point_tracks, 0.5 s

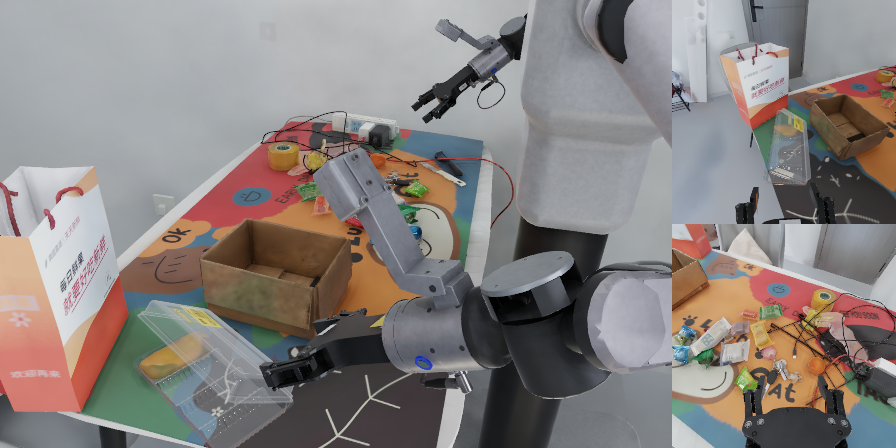R 198 -256 1256, -78 60 18, -19 -50 85, 70. L -35 121 543, -65 23 72, 63 -36 69, 70. Camera 570, 0 -87 -50
0: (466.6, 77.1, 1.234)
1: (429.7, 118.2, 1.217)
2: (417.0, 105.1, 1.294)
10: (388.0, 336.9, 0.456)
11: (329.5, 325.0, 0.574)
12: (267.0, 372.2, 0.512)

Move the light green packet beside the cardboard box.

0: (436.6, 100.6, 1.207)
1: (426.5, 157.3, 1.194)
2: (396.8, 143.8, 1.252)
